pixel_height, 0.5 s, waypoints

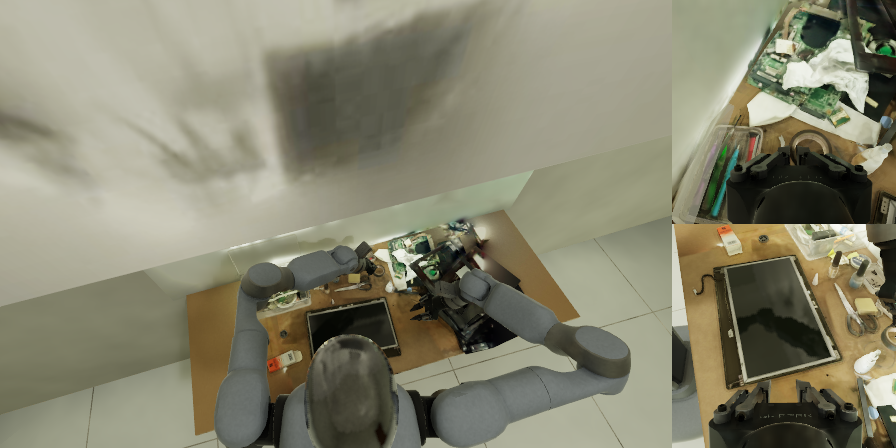R 250 1247 469, -53 85 3, 6 1 100, 29. L 142 1340 715, 47 81 35, 60 0 -80, 9. Camera 1389, -2 82 57, 100 2 0

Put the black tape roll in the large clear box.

R412315141500500500501 L362261117500501499491
